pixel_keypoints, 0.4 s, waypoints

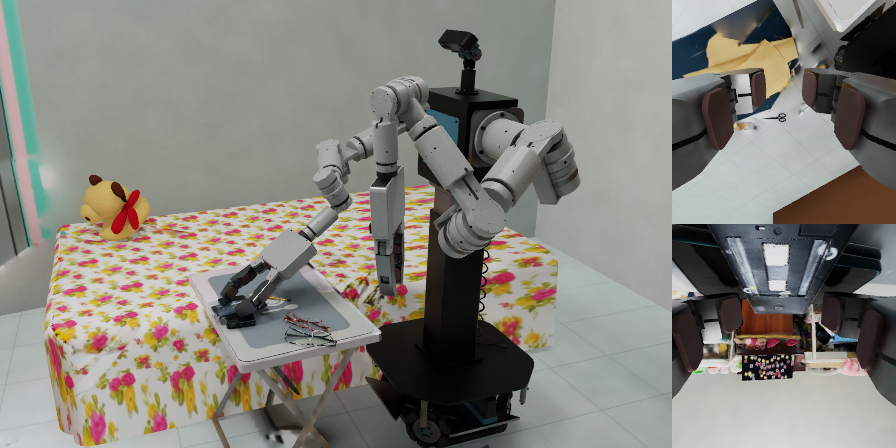R -300 231 1820, -72 66 -22, 50 27 -82, 76. L 135 149 1514, 7 92 39, 36 -39 85, 51. Camera 881, 0 -94 -34

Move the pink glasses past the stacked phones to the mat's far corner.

R428566495389597500404619489 L554525500560583498552602502
